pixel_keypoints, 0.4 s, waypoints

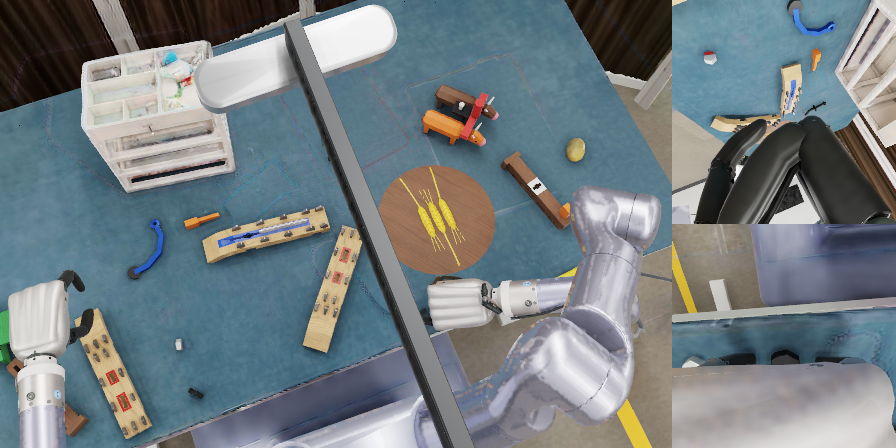R 189 146 1282, -4 23 97, -96 26 -10, 55, tips -17 91 123, -32 131 144, -31 74 86, -43 74 67, -58 71 57. L -378 115 1085, 51 -17 84, -29 -96 -2, 28, tips 20 95 117, 44 115 141, 34 77 77, 47 83 63, 62 81 51. Camera 1262, 0 -35 -94

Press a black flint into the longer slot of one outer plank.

R618611504615620502595629505t503506489i501484497m500500500 L180648500246589500255638500t499501499i500499500
